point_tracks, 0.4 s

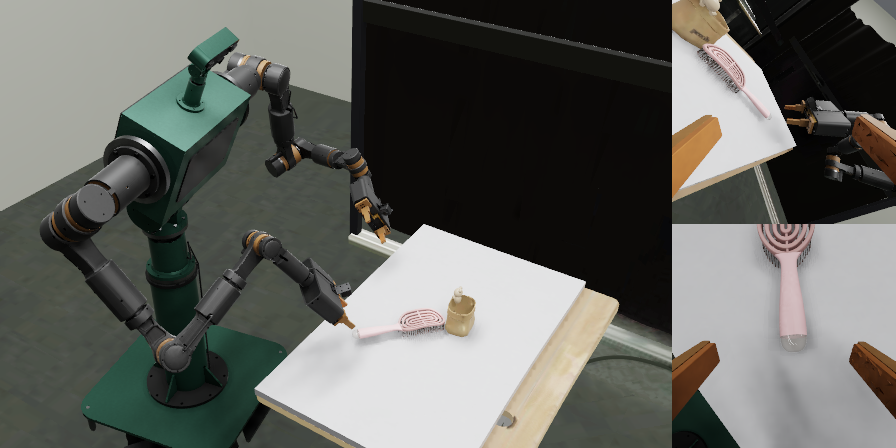R 25 213 1849, 60 58 55, 22 55 -81, 72. L 104 14 2058, 9 56 -82, -52 -68 -52, 72. Base. Camera 1306, 0 -83 -56
0: (315.1, 286.8, 1.783)
1: (342.0, 301.5, 1.886)
2: (350.9, 326.2, 1.812)
10: (369.6, 205.0, 2.157)
11: (366.8, 217.5, 2.034)
12: (383.9, 241.0, 2.082)
base: (0.000, 0.000, 0.000)

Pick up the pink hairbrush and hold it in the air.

10: (369.6, 205.0, 2.157)
11: (366.7, 217.6, 2.034)
12: (383.8, 241.1, 2.082)
base: (0.018, -0.010, 0.018)
